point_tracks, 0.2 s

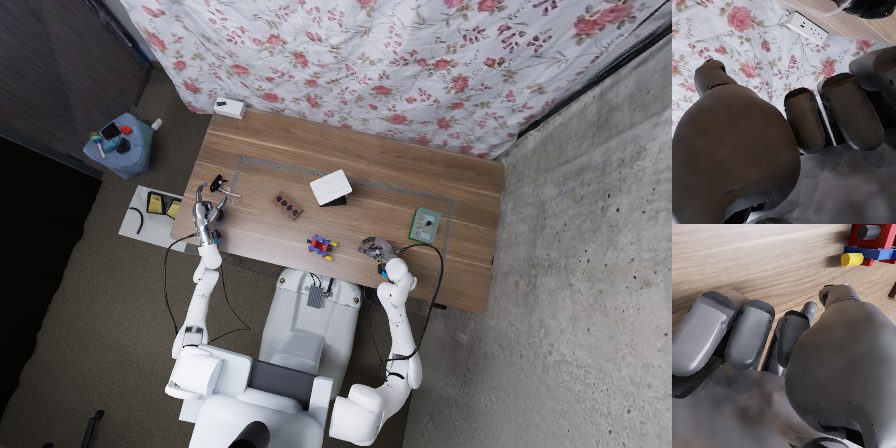R 101 97 1210, -78 16 61, -50 44 -75, 10, tips -23 -160 231, -22 -177 230, 0 -139 141, 17 -145 132, 34 -150 121. L -508 -131 1218, 51 -75 42, -81 -59 -7, 83, tips -53 123 236, -54 222 233, -8 139 139, 10 147 132, 30 150 125. Camera 1305, 0 -20 -98
0: (384.9, 243.6, 1.137)
1: (361.5, 245.1, 1.222)
2: (358.3, 248.7, 1.199)
3: (-0.023, -0.160, 0.231)
4: (-0.022, -0.177, 0.230)
5: (0.000, -0.139, 0.141)
6: (0.017, -0.145, 0.132)
7: (0.034, -0.150, 0.121)
10: (196.5, 214.0, 1.168)
11: (206.5, 186.0, 1.215)
12: (226.7, 200.4, 1.222)
13: (-0.053, 0.123, 0.236)
14: (-0.054, 0.222, 0.233)
15: (-0.008, 0.139, 0.139)
16: (0.010, 0.147, 0.132)
17: (0.030, 0.150, 0.125)

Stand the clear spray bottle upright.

0: (384.8, 243.6, 1.137)
1: (361.4, 245.1, 1.222)
2: (358.3, 248.7, 1.199)
10: (193.4, 211.4, 1.159)
11: (206.2, 184.6, 1.214)
12: (225.3, 201.9, 1.229)
13: (-0.053, 0.124, 0.236)
